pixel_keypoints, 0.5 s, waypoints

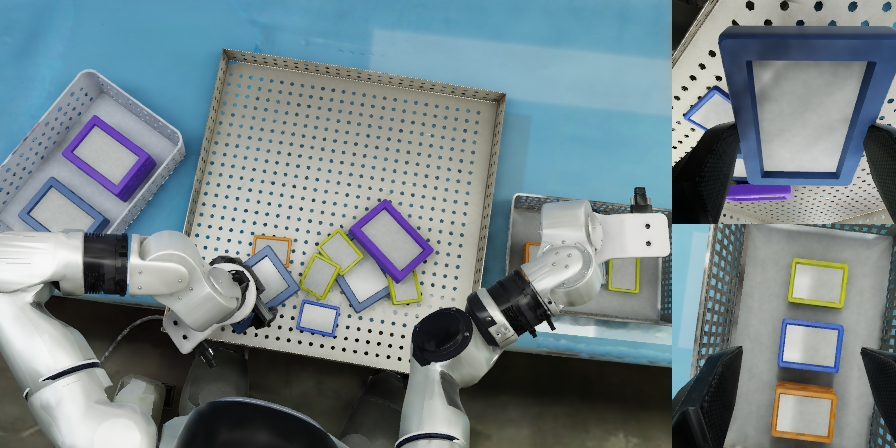R 327 32 894, 48 14 86, 2 98 -17, 67. L -108 84 897, 18 4 98, -59 -80 15, 65. Camera 966, 0 -19 -98

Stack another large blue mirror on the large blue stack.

R696479511714423502756499491 L359580494368547494411599499
